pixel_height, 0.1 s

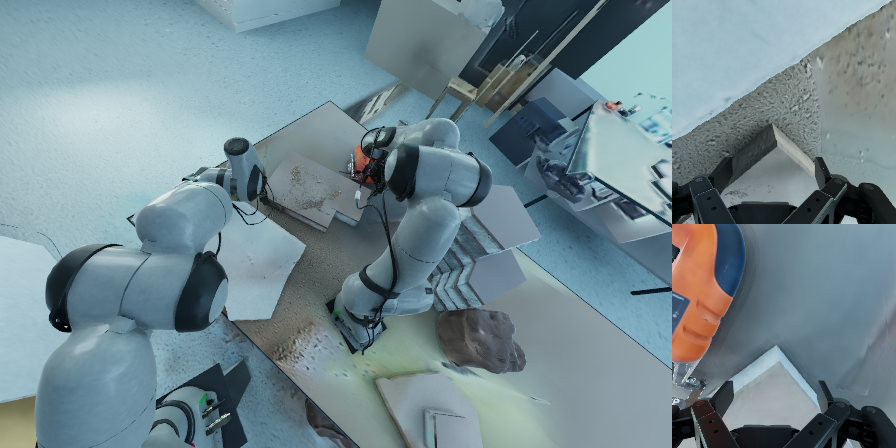R 380 846 639, -6 98 -19, 52 -13 -84, 90. L -104 855 544, 14 97 21, -44 -13 89, 89. Camera 919, 22 87 44, 97 -25 0

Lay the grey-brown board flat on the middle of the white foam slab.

R366193038501500500500 L264197030501500500501
